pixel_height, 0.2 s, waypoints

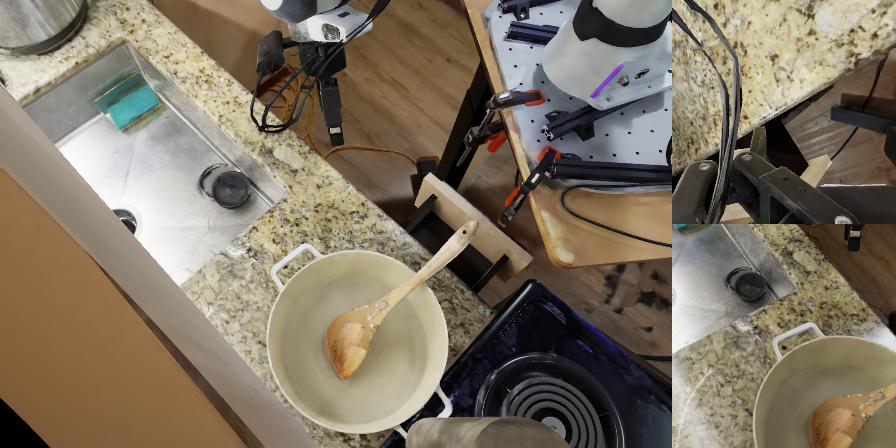R -1 709 462, 15 83 -53, -8 55 83, 82. Camera 911, 0 93 38, 100 0 0

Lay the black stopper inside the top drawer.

R313127211510486508499
